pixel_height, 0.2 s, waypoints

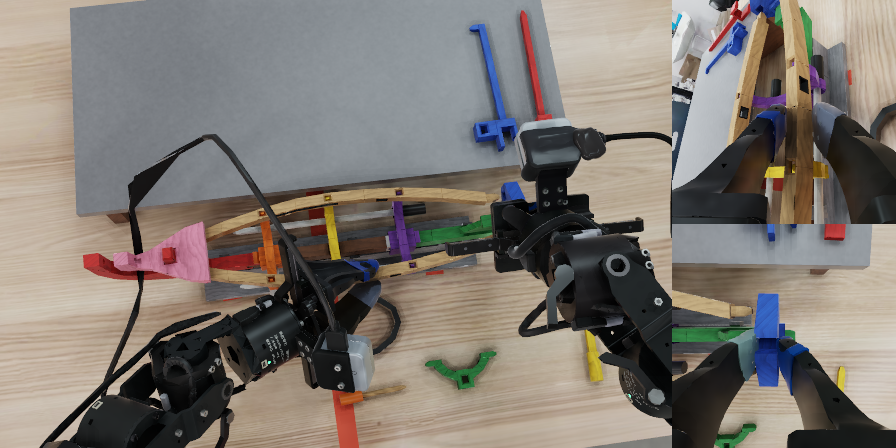R 173 715 205, -5 87 49, 99 -1 13, 13. L 35 729 146, 79 34 51, 12 73 -67, 16. Camera 824, 0 97 26, 100 0 0

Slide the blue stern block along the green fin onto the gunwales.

R515214108499499501497 L373276095500500500489
